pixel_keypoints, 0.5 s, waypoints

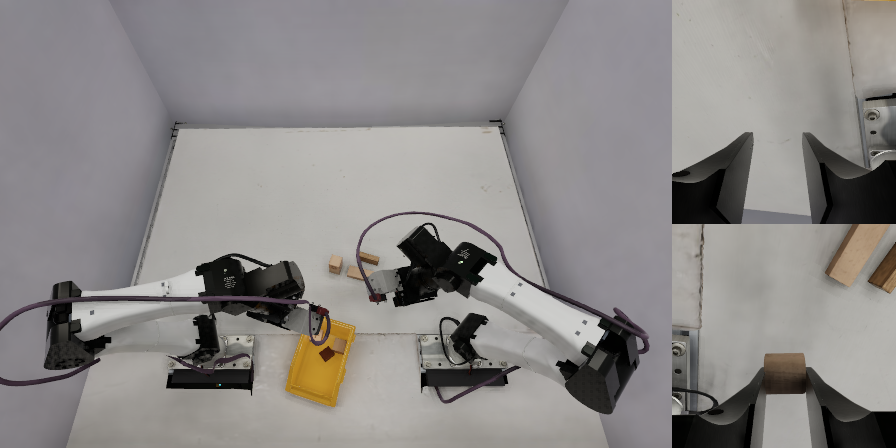R 180 156 880, -35 39 85, -23 -92 33, 29. L -145 175 849, 25 30 92, -31 93 -22, 40. Camera 964, -1 -48 -88

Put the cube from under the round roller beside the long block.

R563544520541576522541555520 L443633465459655472466620471
